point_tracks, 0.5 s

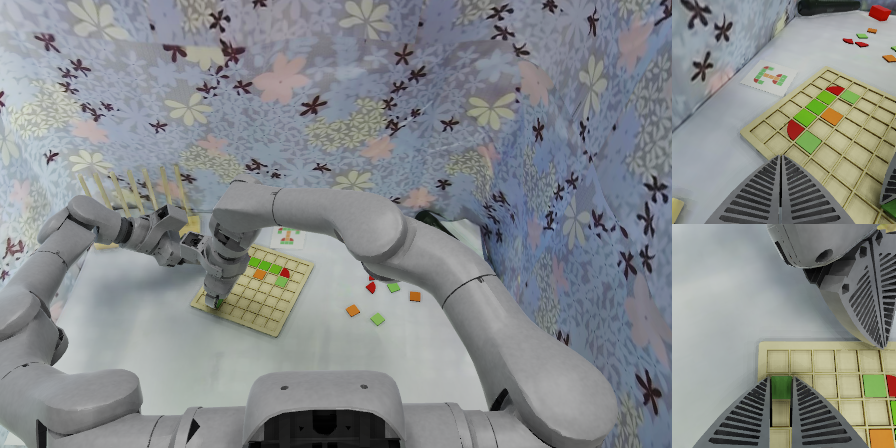R -278 173 1134, -30 53 79, 36 -71 61, 21. L -293 81 1214, 65 27 71, 37 71 -60, 0. Camera 998, 2 -66 -75
0: (221.7, 275.7, 1.039)
1: (211.0, 306.1, 1.121)
2: (220.1, 291.8, 1.146)
10: (175.1, 245.1, 1.129)
11: (218.7, 259.9, 1.208)
12: (216.9, 253.8, 1.220)

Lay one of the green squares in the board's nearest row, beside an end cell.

0: (221.2, 276.4, 1.038)
1: (210.7, 306.4, 1.121)
2: (219.3, 293.0, 1.144)
10: (175.2, 245.0, 1.129)
11: (218.7, 259.8, 1.208)
12: (217.0, 253.8, 1.220)
